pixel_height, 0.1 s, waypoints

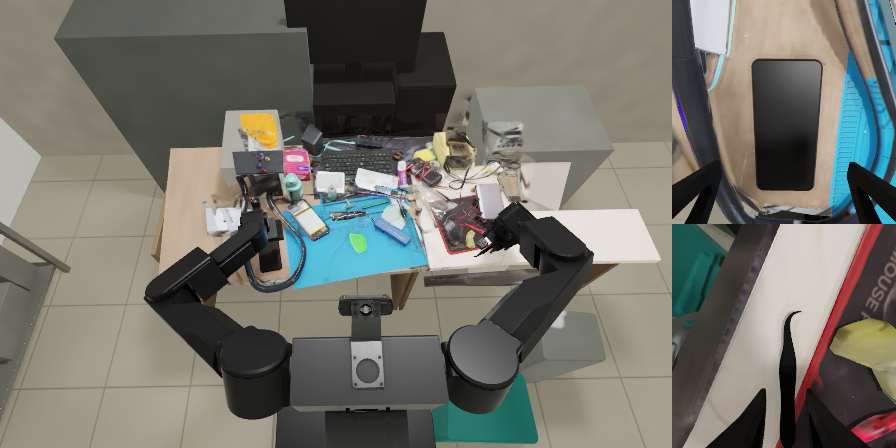R 496 1190 577, -14 99 -9, -51 1 86, 27. L -252 1120 580, -3 99 17, 98 0 19, 88. Camera 1207, -2 87 49, 100 2 0

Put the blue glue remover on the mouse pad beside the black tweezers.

R487239058500501499503 L264239086501501500501
